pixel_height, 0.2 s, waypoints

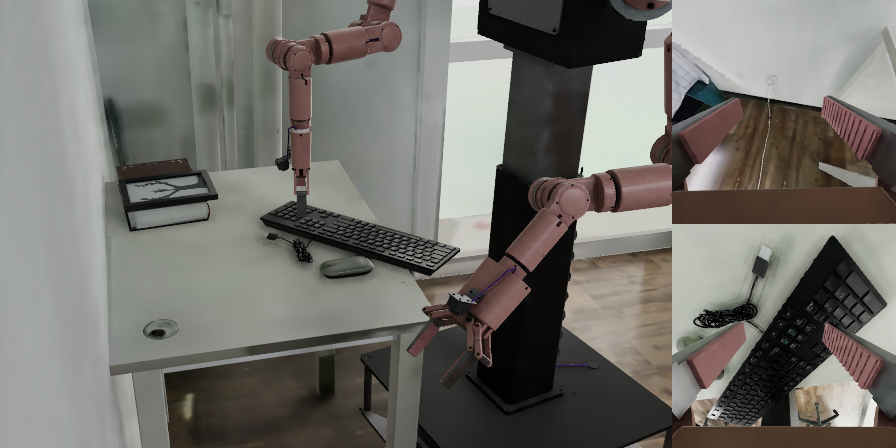R -75 796 1646, -1 100 -1, -5 1 100, 80. L 133 750 1000, -65 67 -36, -46 3 89, 81. Base. Head 0 52. Camera 867, 0 45 89, 100 0 0

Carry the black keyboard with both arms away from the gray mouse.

R302207071500500500501 L426370117500500500500 B503490489 E500500
